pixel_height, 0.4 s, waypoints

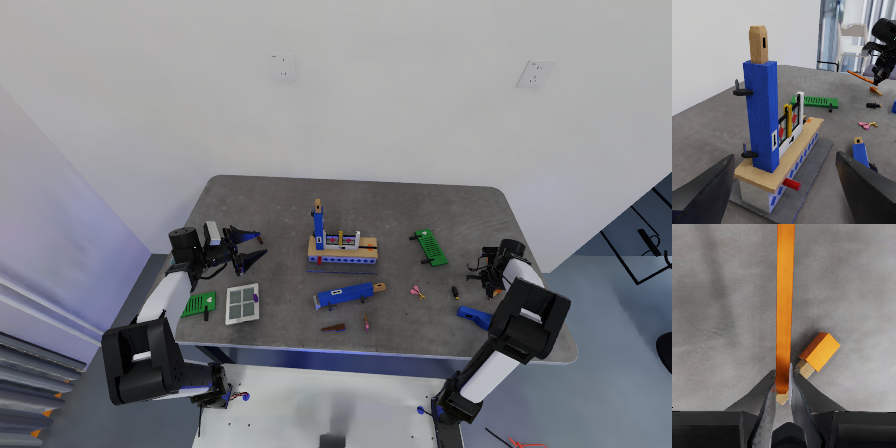R 526 833 433, 30 92 24, 95 -25 -20, 8. L -209 647 461, 88 15 44, 45 -1 -89, 64. Camera 890, 1 77 64, 100 -1 0

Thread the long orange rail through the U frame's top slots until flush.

R478275080516476473492 L259243243500500500501
